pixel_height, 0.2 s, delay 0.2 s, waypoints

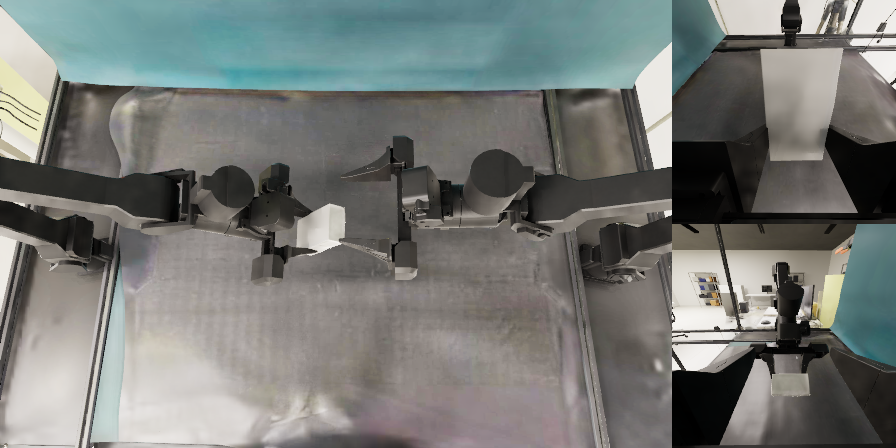R 6 545 190, -99 12 2, 2 0 100, 86. L -55 668 192, 81 58 -2, -2 0 -100, 50. Camera 791, -2 96 30, 100 2 0

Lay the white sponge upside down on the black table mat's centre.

R368207254500500488500 L316236099501500530492
